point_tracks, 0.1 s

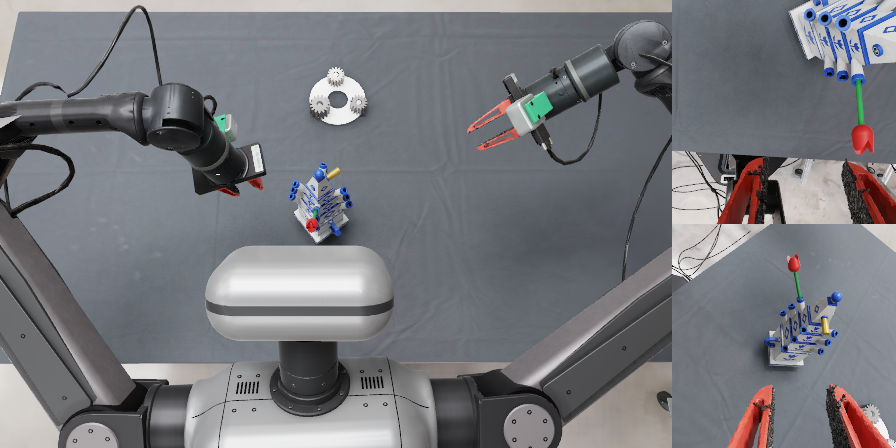R 221 -135 796, -77 41 48, -52 -85 -10, 25. L -143 -56 841, 21 29 93, 95 -27 -13, 34. Camera 1142, 1 -31 -95
0: (559.4, 92.5, 0.739)
1: (489.2, 147.6, 0.798)
2: (474.7, 121.8, 0.794)
10: (214.9, 158.9, 0.729)
11: (262.7, 184.4, 0.838)
12: (231.4, 193.9, 0.845)

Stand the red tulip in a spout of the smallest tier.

0: (559.2, 92.3, 0.739)
1: (489.4, 147.8, 0.799)
2: (474.5, 121.5, 0.794)
10: (153.9, 157.7, 0.717)
11: (214.2, 175.0, 0.825)
12: (185.2, 190.5, 0.834)
